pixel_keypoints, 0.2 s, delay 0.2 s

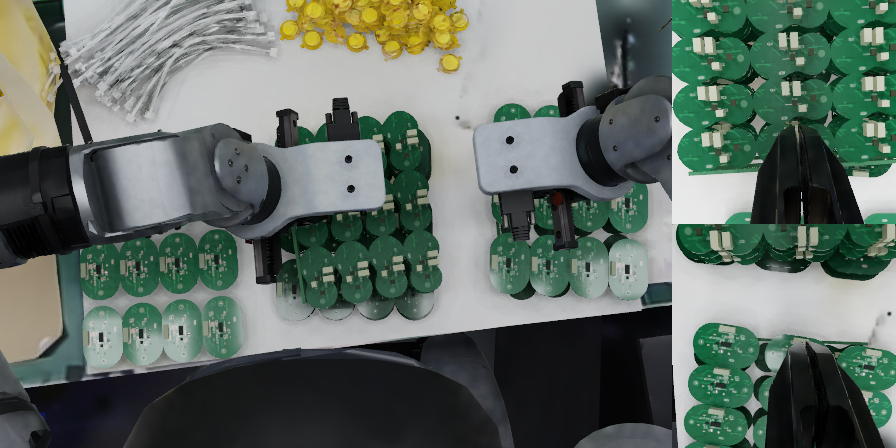R 140 -29 672, -42 18 89, -10 -98 15, 0. L -10 -11 670, 42 11 90, 9 98 -16, 0. Camera 726, 0 -15 -99

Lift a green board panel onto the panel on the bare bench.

R816395503704469502701432502 L444435500516490500515453500
